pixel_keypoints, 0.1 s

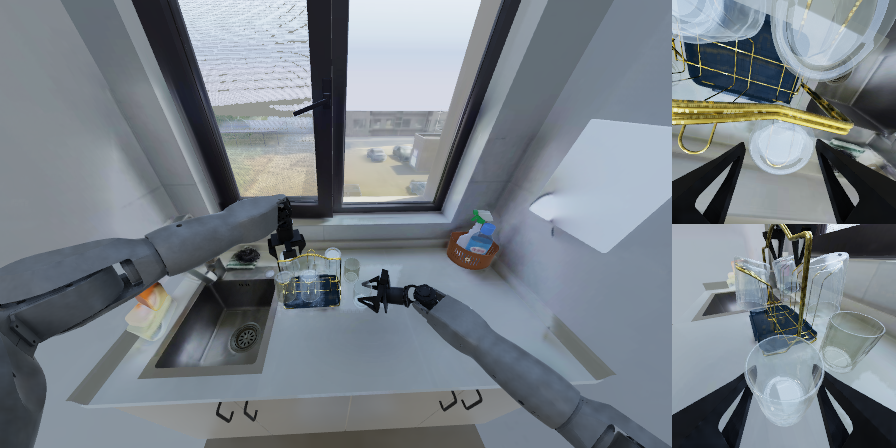R 99 252 697, -91 4 41, 33 -53 78, 65. L -185 119 733, -3 81 59, -94 18 -30, 85. Base. Camera 674, 0 -82 -58

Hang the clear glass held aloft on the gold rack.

R563598476526604479530581470 L448495466437540466467529471 B500500500
